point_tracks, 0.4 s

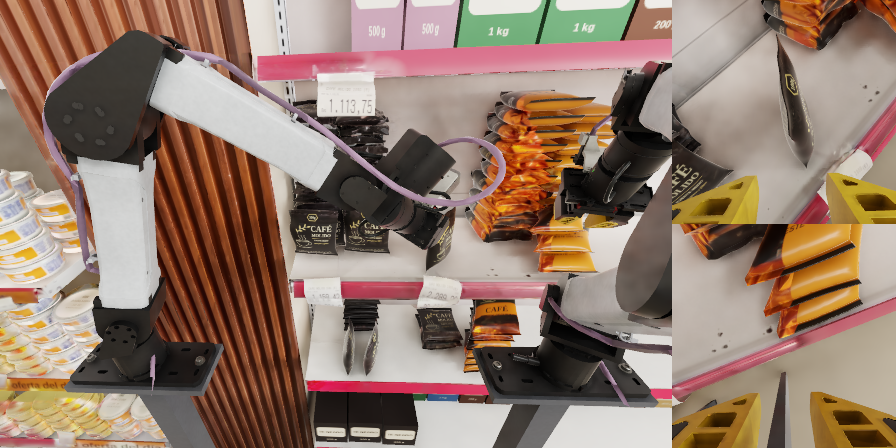R 407 -7 488, 23 52 83, 92 16 -36, 26. L 163 -2 536, 55 13 82, 68 49 -54, 34. Camera 801, -4 -86 -50
0: (619.9, 172.1, 0.389)
1: (562.4, 217.5, 0.496)
2: (595.5, 221.8, 0.479)
10: (400.2, 213.0, 0.437)
11: (437.2, 230.6, 0.521)
12: (412.4, 216.2, 0.550)

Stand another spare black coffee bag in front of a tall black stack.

0: (619.4, 171.0, 0.390)
1: (561.7, 215.9, 0.498)
2: (594.7, 220.2, 0.482)
10: (400.8, 214.1, 0.438)
11: (437.3, 231.4, 0.523)
12: (412.9, 217.0, 0.551)
